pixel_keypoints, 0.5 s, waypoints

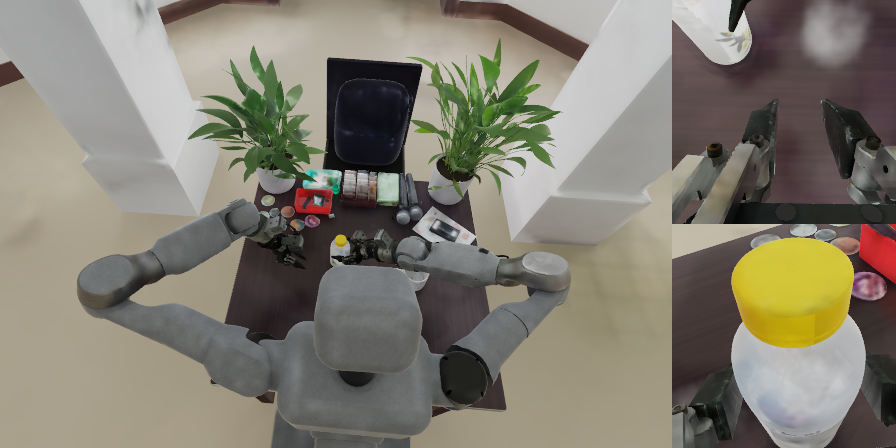R 6 89 1306, -76 1 65, 42 -76 49, 68. L -106 128 1209, 52 49 70, -8 84 -53, 30. Camera 1245, 1 -53 -85

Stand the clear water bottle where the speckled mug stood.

R529540501495556497508520505 L445534500467570498469546502
